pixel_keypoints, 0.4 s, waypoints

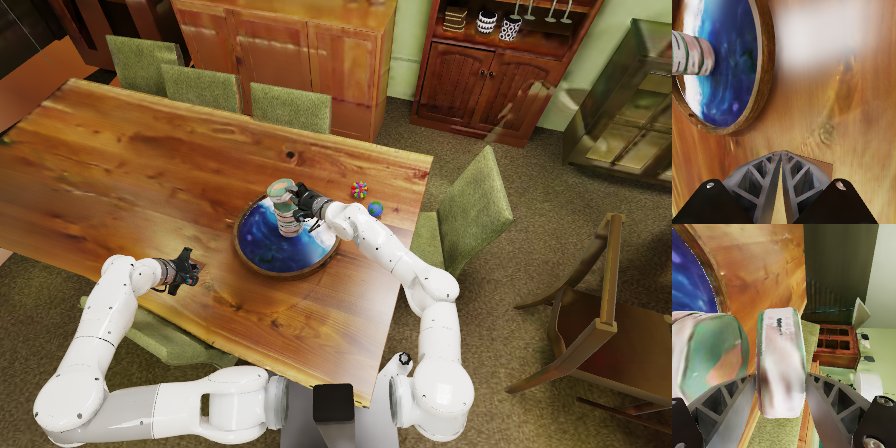R -164 -106 1283, -71 -34 62, -25 -70 -67, 34. L -447 149 1186, 23 9 97, -34 94 0, 0. Camera 1259, -2 -56 -83

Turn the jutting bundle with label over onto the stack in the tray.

R477473508456460498454454516 L338571500
